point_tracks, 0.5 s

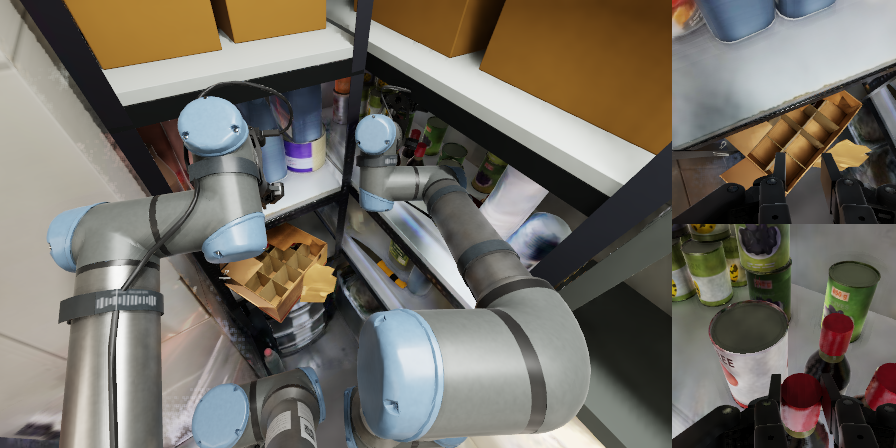R 177 -246 824, 34 -24 91, 91 34 -25, 29. L -177 -44 636, -10 23 97, 99 -10 12, 26. Camera 998, 3 -64 -77
0: (390.0, 138.0, 0.715)
1: (388.9, 137.1, 0.830)
2: (404.9, 141.5, 0.818)
10: (245.6, 184.7, 0.520)
11: (267.3, 203.5, 0.639)
12: (246.3, 205.3, 0.633)

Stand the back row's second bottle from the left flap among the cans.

0: (389.7, 139.5, 0.718)
1: (386.2, 137.6, 0.835)
2: (407.2, 143.5, 0.819)
10: (245.7, 184.7, 0.520)
11: (267.5, 203.4, 0.639)
12: (246.3, 205.3, 0.633)
